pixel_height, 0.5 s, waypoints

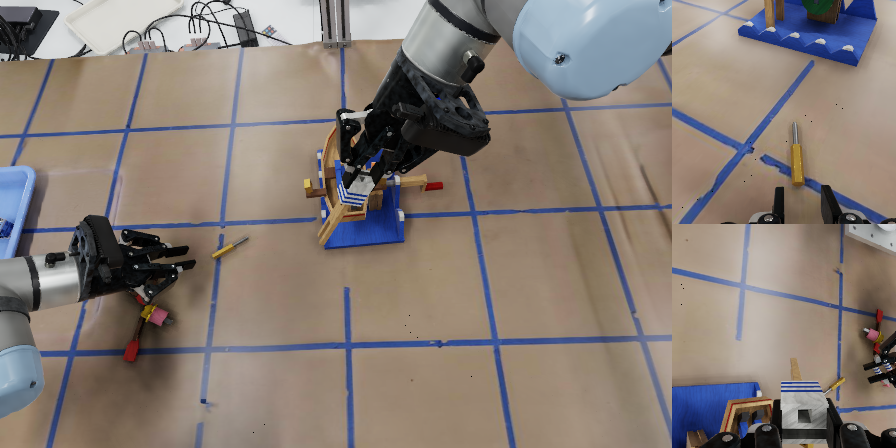R 9 441 262, -44 86 -27, -87 -48 -8, 31. L -299 640 231, 63 67 39, 52 0 -85, 29. Camera 698, -5 91 41, 100 5 0

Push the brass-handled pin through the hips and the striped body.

R353149275541412510470 L185258055500499500499
